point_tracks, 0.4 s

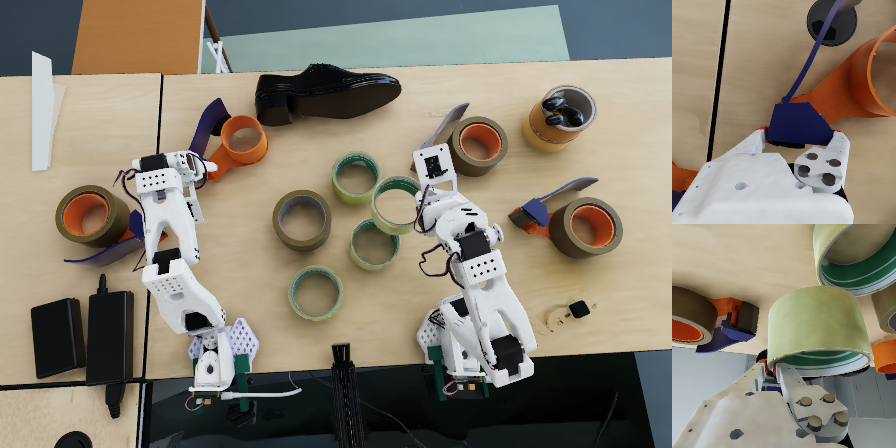R 126 -44 596, -18 -44 88, -96 27 -6, 3. L -257 -92 686, -11 -6 99, 98 -18 10, 52. Camera 696, 2 -26 -96
0: (453.2, 230.8, 0.490)
1: (425.5, 193.2, 0.597)
2: (411.0, 197.2, 0.595)
10: (168.7, 166.1, 0.567)
11: (210.6, 168.6, 0.689)
12: (169.2, 175.3, 0.682)

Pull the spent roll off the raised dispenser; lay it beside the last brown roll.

0: (457.1, 227.1, 0.499)
1: (430.9, 191.7, 0.606)
2: (418.4, 194.3, 0.605)
10: (170.6, 169.8, 0.576)
11: (200.6, 173.2, 0.697)
12: (181.9, 176.2, 0.693)
